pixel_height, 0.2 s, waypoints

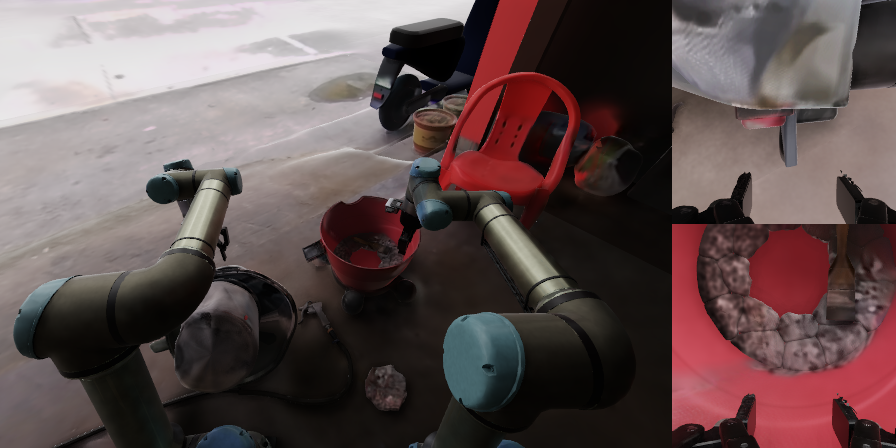R 240 746 622, 0 100 0, 49 0 87, 57. L -392 764 574, 21 88 -43, -96 10 -25, 62. Camera 989, 1 72 70, 100 -1 0

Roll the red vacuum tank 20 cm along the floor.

R411248244500500500499 L214262208493496496499
